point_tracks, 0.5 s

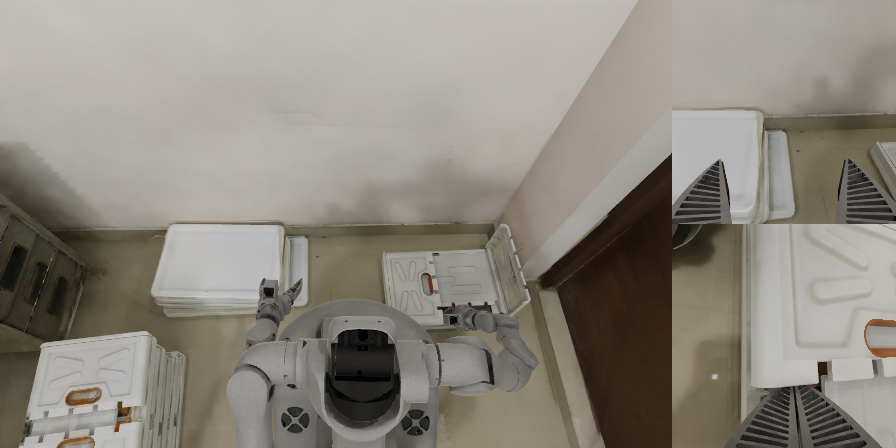R 465 391 1697, -26 14 95, -3 -99 14, 0. L -185 200 1371, 6 -36 93, 100 1 -6, 119. Camera 1725, -2 -51 -86
0: (459.8, 317.4, 1.583)
1: (444.3, 317.4, 1.696)
2: (444.0, 312.6, 1.699)
10: (275.8, 300.3, 1.260)
11: (302.6, 281.9, 1.367)
12: (263.0, 281.2, 1.376)

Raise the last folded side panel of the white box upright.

0: (460.2, 314.3, 1.565)
1: (441.8, 314.5, 1.675)
2: (441.5, 309.7, 1.677)
